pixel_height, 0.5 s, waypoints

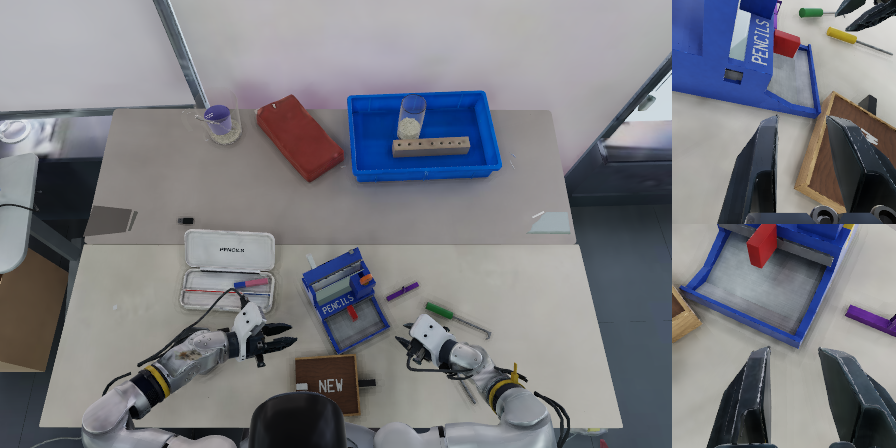R 137 969 200, -66 60 46, 57 0 82, 25. L -93 941 194, 88 40 26, 41 -36 -84, 26. Camera 1039, 0 91 42, 100 0 0

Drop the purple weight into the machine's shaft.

R416302055502557503501 L291273146466445458501
